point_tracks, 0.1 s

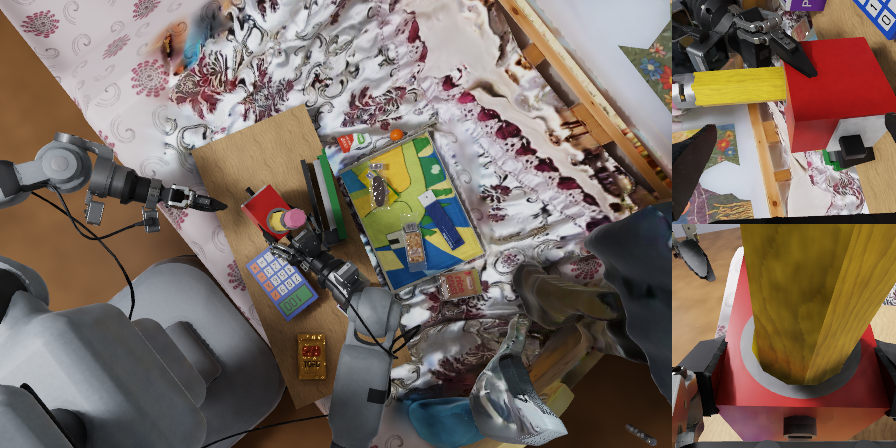R -130 -17 1153, -67 -62 40, 73 -66 20, 68. L -224 -31 1102, 91 21 34, -36 2 93, 100. Camera 1390, -1 -5 -100
0: (311.1, 252.9, 1.104)
1: (257.4, 229.8, 1.144)
2: (289.2, 202.1, 1.162)
10: (161.6, 194.2, 1.061)
11: (218.6, 209.5, 1.158)
12: (228.5, 206.9, 1.046)

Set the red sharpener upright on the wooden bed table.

0: (301.5, 240.2, 1.110)
1: (256.3, 214.5, 1.161)
2: (272.0, 198.7, 1.167)
10: (146.1, 187.7, 1.063)
11: (202.6, 202.6, 1.165)
12: (213.9, 199.5, 1.055)
